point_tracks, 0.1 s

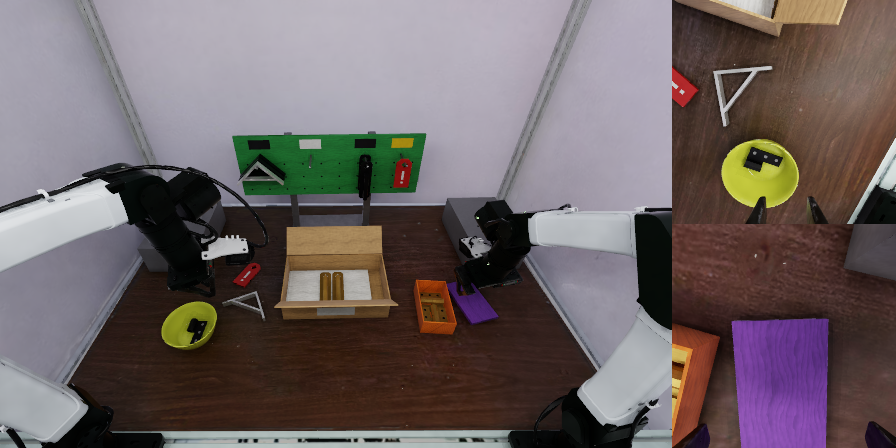R 344 154 763, -3 61 79, 97 -17 17, 92. L -243 122 602, 16 71 68, 33 61 -72, 24. Camera 664, 0 -77 -63
0: (499.2, 261.8, 0.668)
1: (456.7, 292.0, 0.753)
2: (497.7, 282.6, 0.772)
10: (177.6, 245.9, 0.520)
11: (209.8, 296.3, 0.586)
12: (208.9, 278.9, 0.618)

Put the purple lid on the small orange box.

0: (499.6, 263.7, 0.670)
1: (456.2, 294.0, 0.753)
2: (496.3, 284.6, 0.775)
10: (177.6, 245.9, 0.520)
11: (209.9, 296.3, 0.587)
12: (209.0, 278.9, 0.618)
